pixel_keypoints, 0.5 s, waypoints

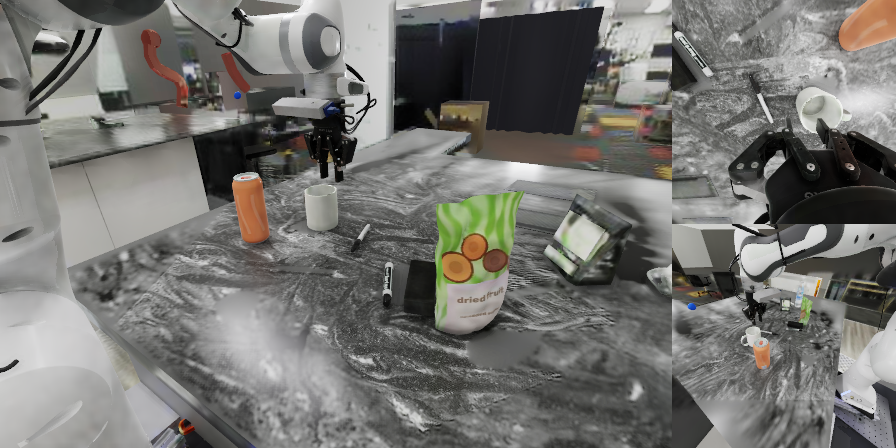R -10 -114 791, 5 90 43, -74 -26 62, 42. Camera 383, -5 -90 -44

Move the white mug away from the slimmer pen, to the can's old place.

R494390535507469530486460534
